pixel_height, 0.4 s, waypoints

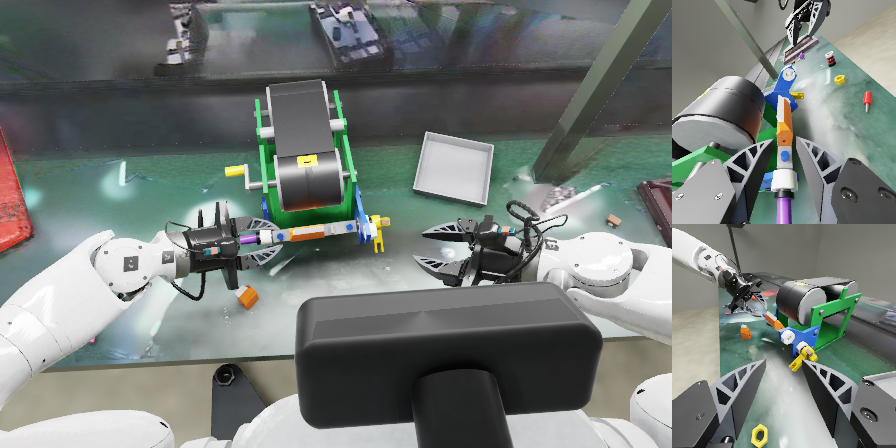R 156 702 357, -83 41 37, 41 0 91, 46. L -111 740 399, 81 42 40, 14 53 -84, 37. Camera 872, 0 87 50, 100 0 0

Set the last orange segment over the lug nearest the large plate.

R429250171500500500501 L208203200516530522501
